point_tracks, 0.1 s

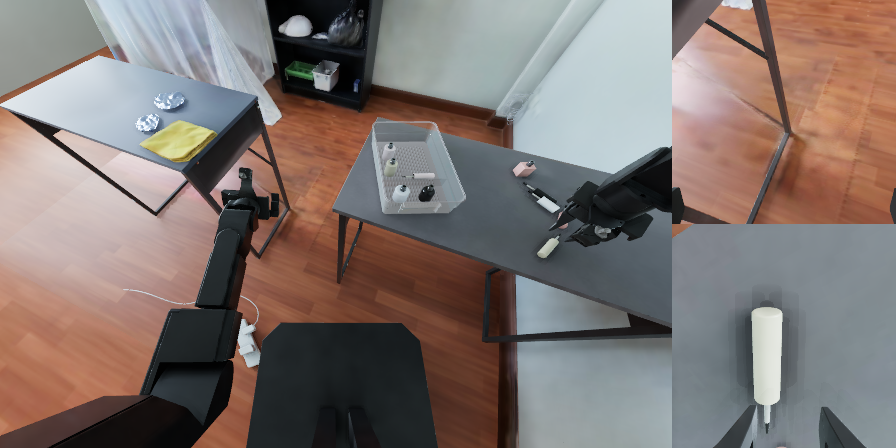R 468 16 440, -1 51 86, -60 -69 40, 29. L -235 -85 638, -7 -48 87, 99 6 12, 99. Base. Camera 439, 1 -50 -87
0: (633.8, 195.8, 0.336)
1: (575.7, 240.5, 0.430)
2: (551.4, 223.8, 0.450)
10: (245.3, 212.9, 0.533)
11: (277.6, 196.9, 0.644)
12: (236.5, 193.9, 0.631)
base: (0.000, 0.000, 0.000)

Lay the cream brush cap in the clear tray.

0: (631.1, 197.6, 0.339)
1: (574.1, 240.7, 0.434)
2: (549.5, 223.7, 0.453)
